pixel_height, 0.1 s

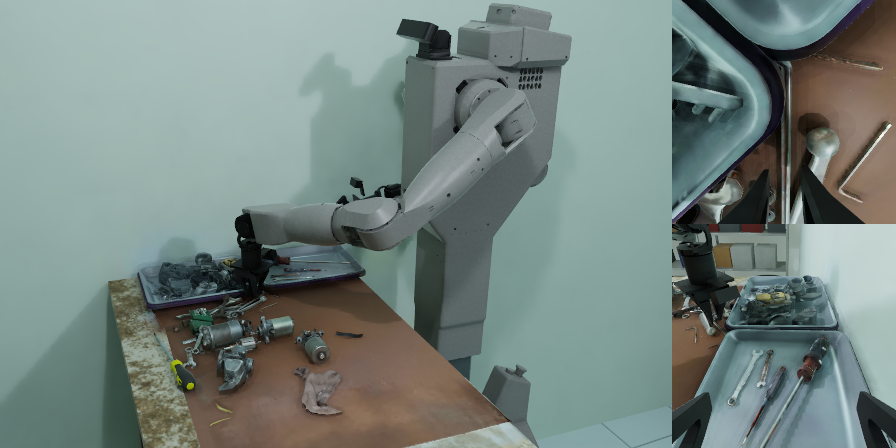R 1 706 1998, -91 21 -36, -36 0 93, 89. L -234 838 1726, -1 100 0, 91 1 -42, 19. Camera 868, 0 34 94, 100 0 0

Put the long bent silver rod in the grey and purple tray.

R336217162500500500500 L253295025500500500499
